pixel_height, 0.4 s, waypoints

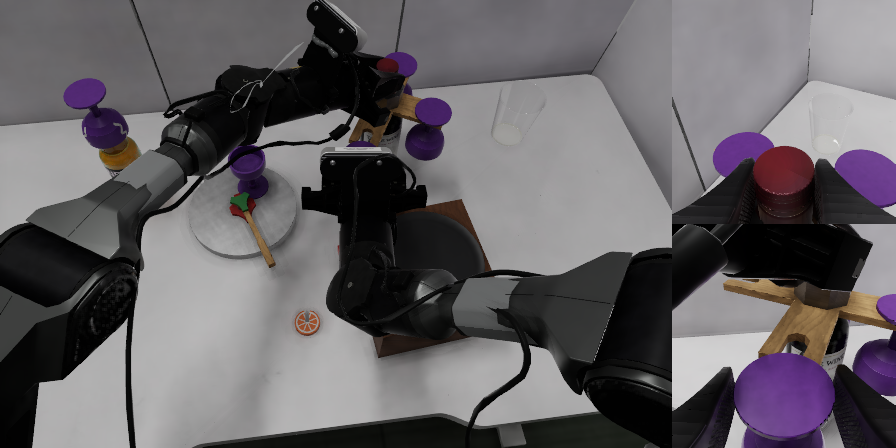R 32 511 399, -2 25 97, 100 0 2, 49. L 65 470 508, 75 34 56, 59 1 -80, 30. Camera 694, 0 86 51, 100 0 0

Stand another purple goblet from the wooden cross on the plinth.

R362159183500500500489 L386074224500500500526
